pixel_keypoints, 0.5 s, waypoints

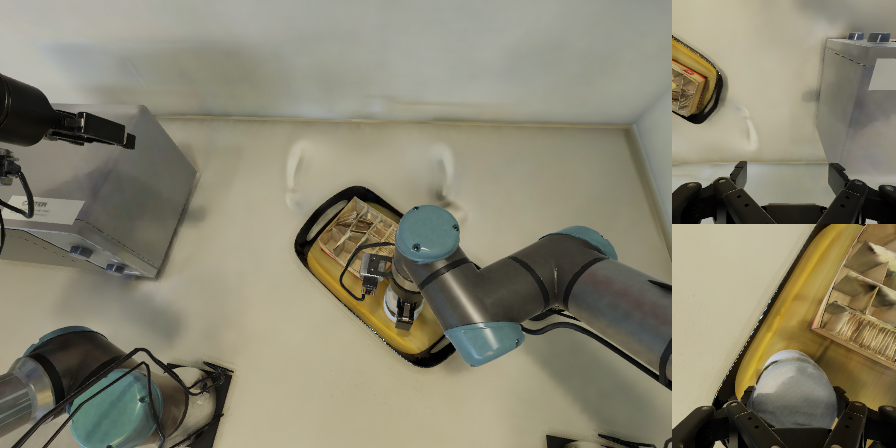R 143 154 680, 10 47 88, 23 -87 44, 81. L -359 -131 519, 17 1 98, -98 -11 17, 87. Camera 781, -10 -46 -88

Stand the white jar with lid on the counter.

R577576460568627480572584455 L191339500245373501305379499
